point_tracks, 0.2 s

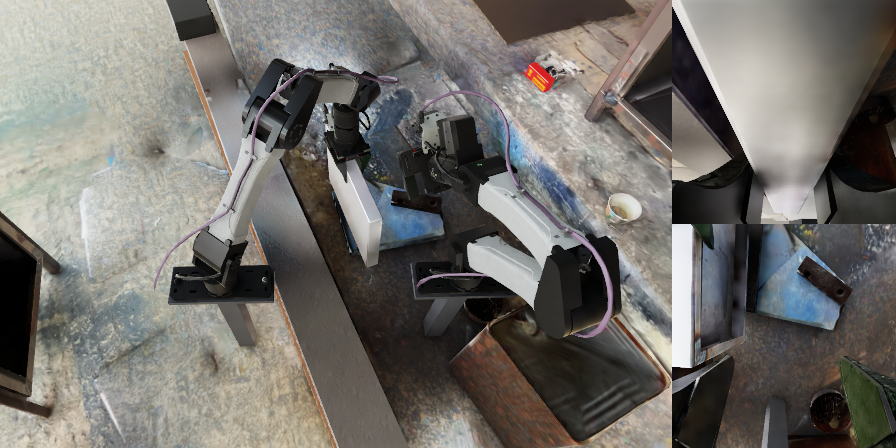R 194 -99 1033, -26 -21 94, 92 -34 17, 86. L 39 -123 1164, 2 58 82, 94 -28 17, 33. Camera 1296, 3 -50 -86
0: (451.7, 186.3, 0.920)
1: (403.1, 186.8, 1.023)
2: (446.4, 170.8, 1.042)
10: (351.9, 139.0, 1.066)
11: (361.7, 171.4, 1.169)
12: (341.6, 177.1, 1.159)

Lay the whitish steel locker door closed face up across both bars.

0: (449.8, 186.2, 0.920)
1: (402.0, 184.2, 1.025)
2: (446.7, 170.7, 1.042)
10: (351.8, 139.0, 1.066)
11: (355.4, 173.1, 1.166)
12: (347.8, 175.3, 1.162)
